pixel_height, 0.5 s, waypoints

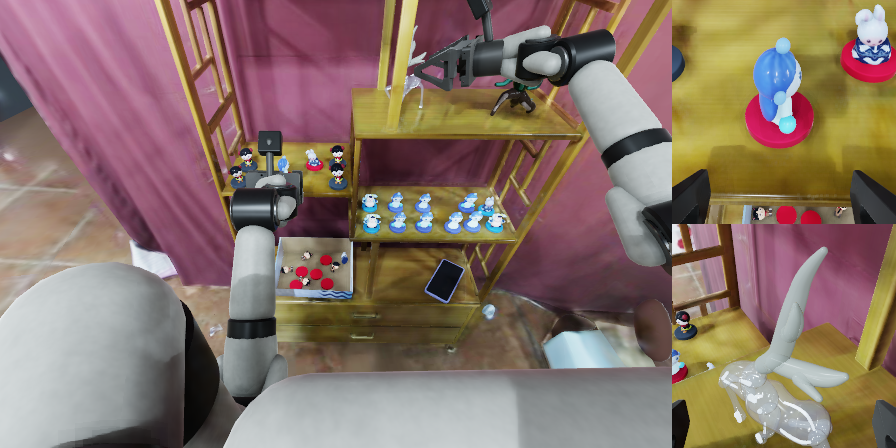R 184 189 649, -82 25 51, 52 0 85, 83. L -119 400 544, 0 45 89, 100 0 0, 62. Base. Camera 891, 1 70 72, 100 -1 0

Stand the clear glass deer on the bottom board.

R402063698500500501499 L281182490500500500502 B500500500
